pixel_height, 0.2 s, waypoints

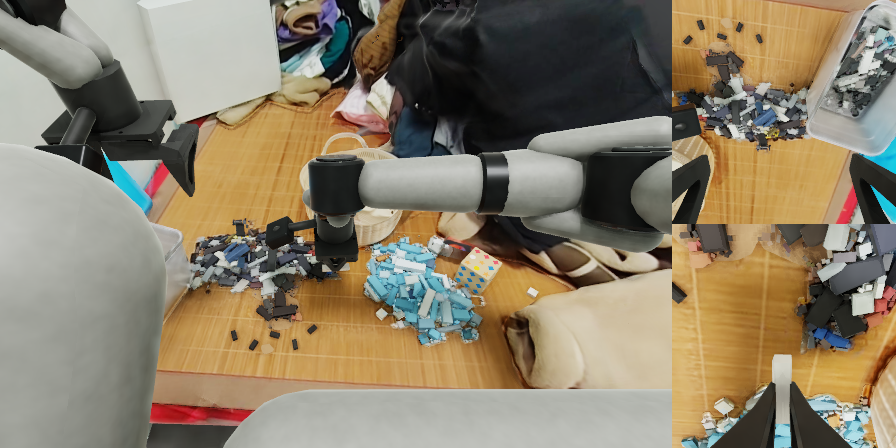R -4 474 362, 0 100 1, -6 -1 100, 8. L -220 246 301, 0 100 3, -100 0 -5, 89. Base. Camera 549, 0 72 70, 100 1 0

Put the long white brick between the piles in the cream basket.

R335241115498501502495 L149187303500500500500 B500500500
